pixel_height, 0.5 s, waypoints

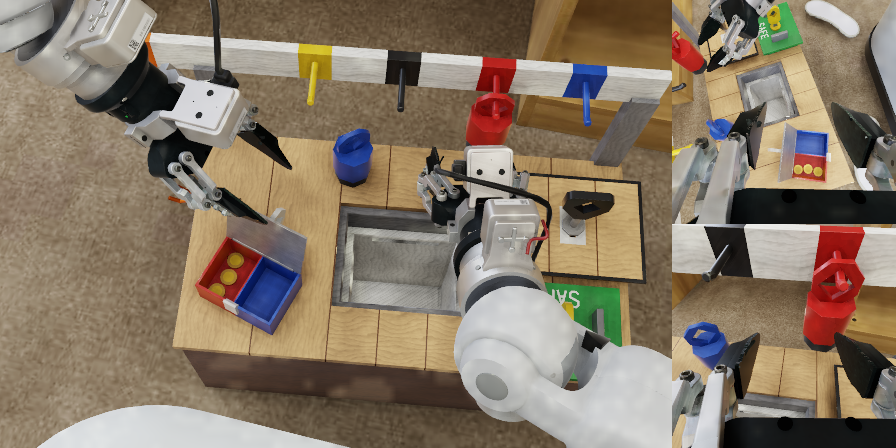R 137 815 433, -1 50 87, 100 1 1, 63. L -59 699 332, 60 78 -19, -40 9 -91, 56. Camera 1184, 0 92 39, 100 0 0

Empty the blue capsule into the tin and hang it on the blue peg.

R373183297500452499501 L270191485500500500501
